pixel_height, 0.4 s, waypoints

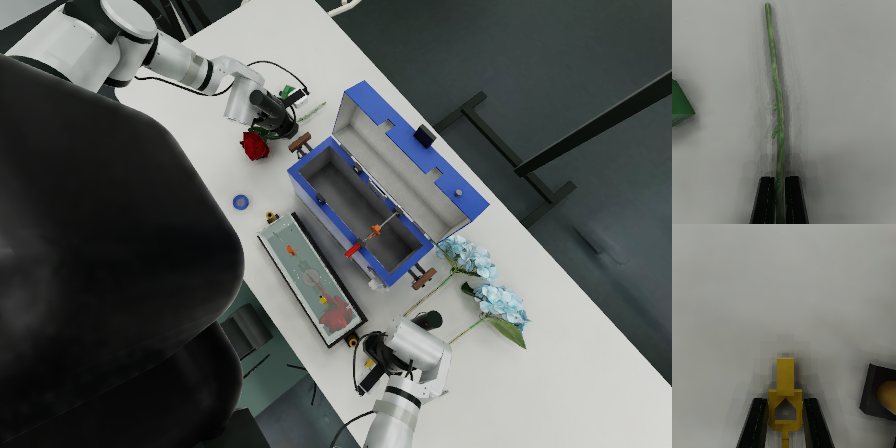R 110 879 -159, -23 94 -25, -73 0 69, 24. L -145 871 501, 29 93 23, 61 0 -79, 5. Camera 894, 0 98 22, 100 0 0

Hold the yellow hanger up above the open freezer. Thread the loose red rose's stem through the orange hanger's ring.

R378356027500500500476 L288124034500500500495
